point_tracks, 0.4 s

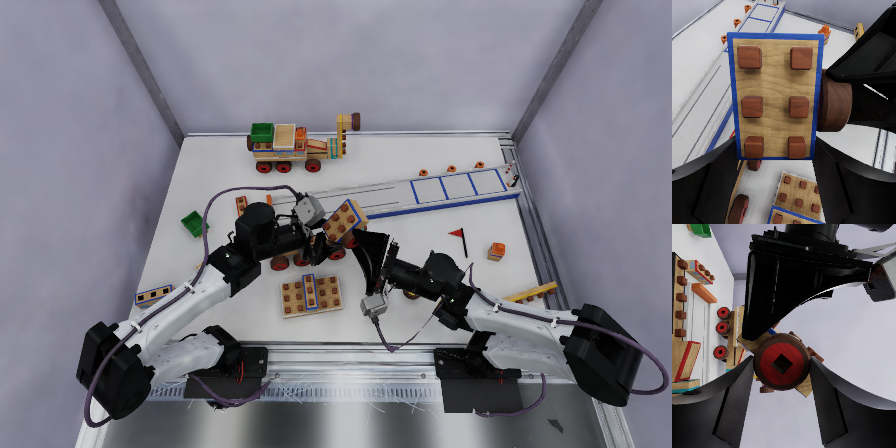R 44 40 801, -93 -33 14, 6 -53 -85, 51. L -9 23 836, 88 -25 41, 44 76 -48, 63. Camera 960, -2 -51 -86
0: (409.5, 261.6, 0.784)
1: (354.6, 250.0, 0.831)
2: (358.0, 234.0, 0.771)
10: (282.0, 249.0, 0.788)
11: (340.0, 248.7, 0.816)
12: (324.0, 220.3, 0.857)

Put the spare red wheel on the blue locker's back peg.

0: (410.6, 261.9, 0.778)
1: (356.1, 246.7, 0.809)
2: (357.4, 239.7, 0.783)
10: (281.5, 248.7, 0.789)
11: (335.3, 241.2, 0.828)
12: (327.2, 226.8, 0.848)
